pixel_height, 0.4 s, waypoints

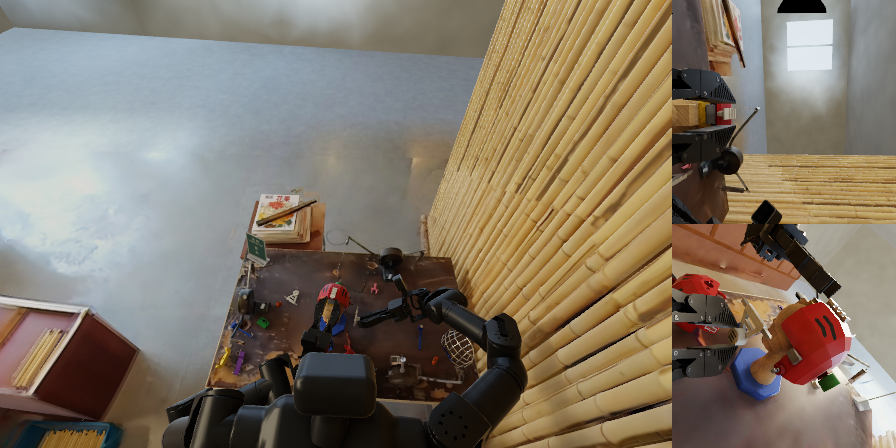R 121 1157 518, -89 44 -14, 19 64 75, 22. L 3 1036 538, 27 1 96, 96 1 -27, 29. Camera 1261, 2 75 66, 100 -2 0

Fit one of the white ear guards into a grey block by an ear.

R356322093494506507478 L331302225500500500501
